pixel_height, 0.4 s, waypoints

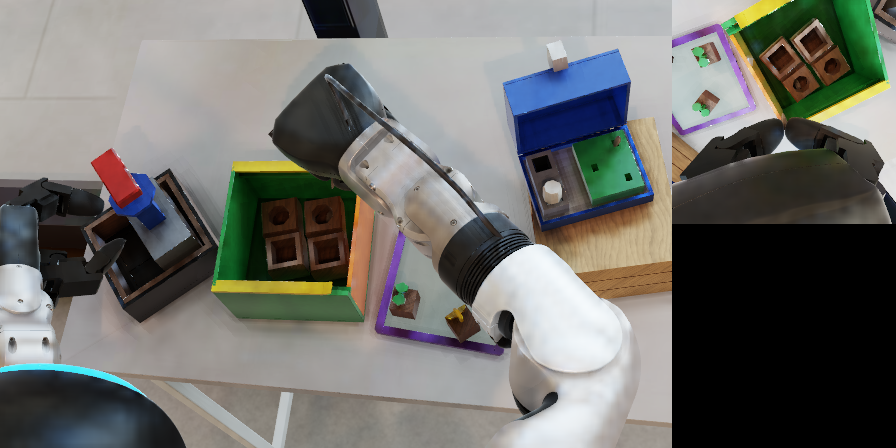R -167 730 400, -10 99 6, -83 -12 54, 2, tips -19 85 124, -17 92 119, -51 43 53. L -398 760 386, 68 57 47, -53 -7 85, 36, tips 20 58 127, 16 96 125, 47 33 51. Camera 854, -20 88 42, 97 23 0

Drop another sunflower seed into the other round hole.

R277180106518504497498t500500500i500500500 L104226094500500500505t500500500i500500500
